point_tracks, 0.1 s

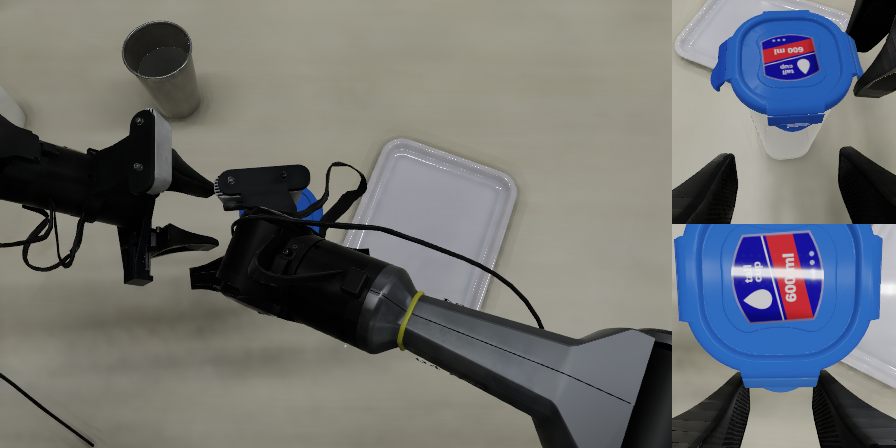R -52 48 641, -3 11 99, 100 -9 4, 33. L -139 -9 644, 70 20 69, 9 93 -36, 54. Camera 782, 0 -35 -94
0: (277.9, 265.9, 0.521)
1: (260.0, 273.0, 0.640)
2: (311.0, 268.3, 0.642)
10: (90.0, 187.4, 0.562)
11: (202.5, 248.9, 0.631)
12: (201.8, 183.5, 0.658)

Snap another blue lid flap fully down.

0: (277.9, 263.0, 0.522)
1: (264.6, 268.4, 0.641)
2: (309.5, 264.6, 0.642)
10: (90.1, 187.6, 0.562)
11: (202.5, 249.3, 0.631)
12: (201.9, 183.4, 0.658)
